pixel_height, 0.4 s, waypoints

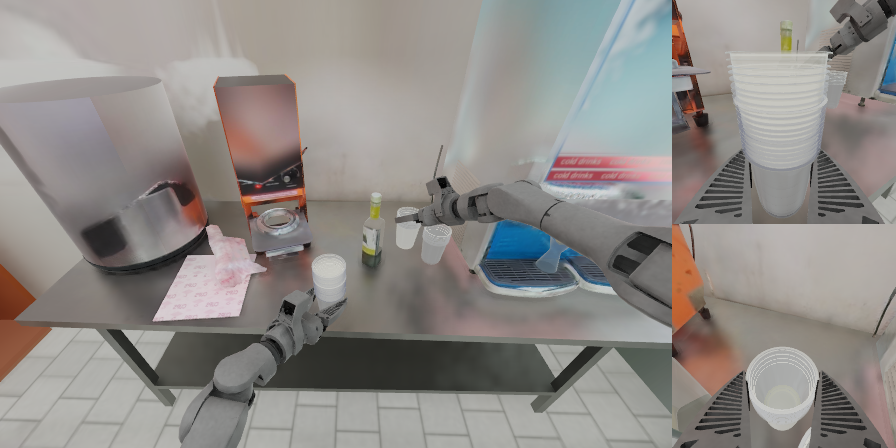R 253 531 774, -29 62 73, 93 1 36, 92. L -20 605 496, 48 31 82, 87 0 -50, 81. Base. Camera 679, 0 59 81, 100 1 0

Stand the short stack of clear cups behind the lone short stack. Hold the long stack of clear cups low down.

R410217146501501500490 L330296074500499500493 B499500500
